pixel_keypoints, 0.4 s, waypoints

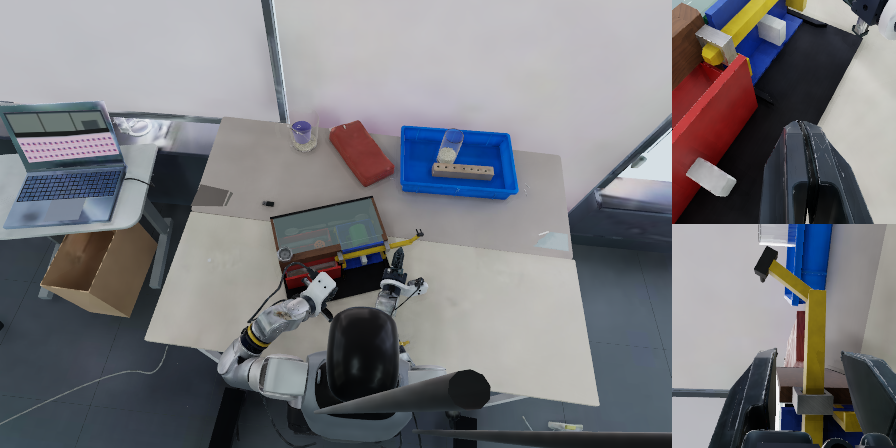R 177 85 1117, 29 -81 51, 5 54 84, 34. L -1 171 1053, 59 -23 78, 69 64 -34, 0. Camera 1093, 1 -48 -88

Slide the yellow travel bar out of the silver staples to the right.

R553595513564532517562545510 L470623500502602500497594500
